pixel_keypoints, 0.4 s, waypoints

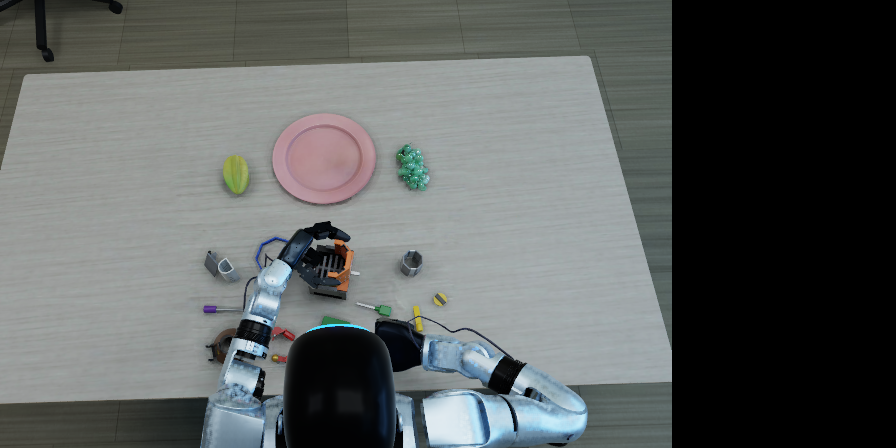R 99 238 972, 3 44 90, -99 17 -5, 88, tips -53 32 118, -58 134 126, -62 41 42. L 10 70 1007, 95 27 15, 20 -90 38, 79, tips 12 40 134, 14 131 131, 45 43 58. Camera 1082, -1 -38 -92

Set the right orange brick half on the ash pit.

R555662500580678500522693500t500501500 L447529500510516501500591499t500500500i500500500
